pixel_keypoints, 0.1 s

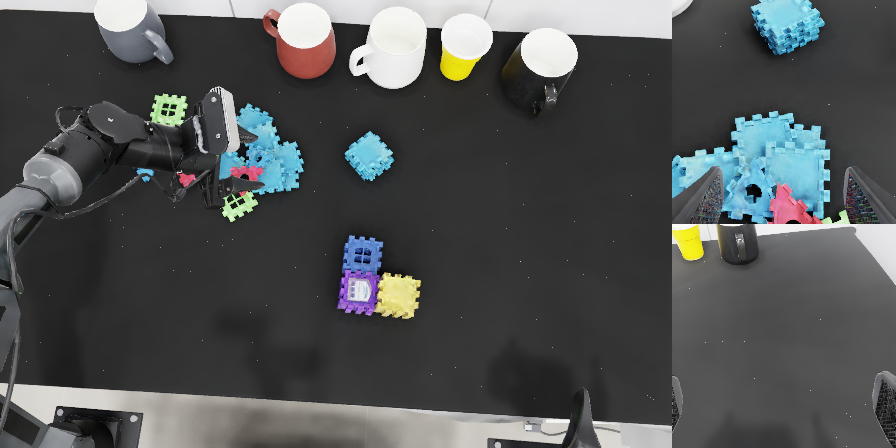R 301 191 566, 19 -72 67, 97 22 -5, 100. L -118 -88 791, 68 4 73, 16 97 -20, 64. Camera 798, 0 -28 -96

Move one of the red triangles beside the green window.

R820911500 L337391497415454501409364499
